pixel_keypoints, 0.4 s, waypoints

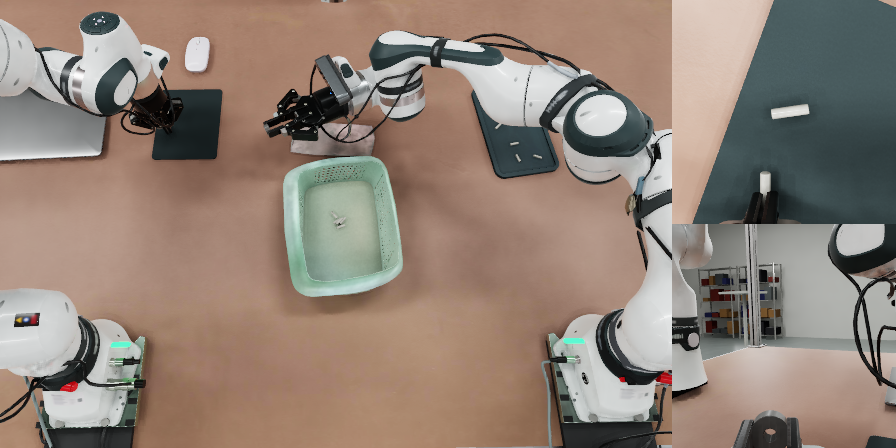R -142 -210 1029, -90 41 -15, -44 -84 32, 22. L -423 -240 1174, 1 35 94, 93 -35 12, 5. Camera 1035, -1 -35 -94

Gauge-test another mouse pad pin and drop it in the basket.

R485327500438363503434353497 L321301398345348407337349410
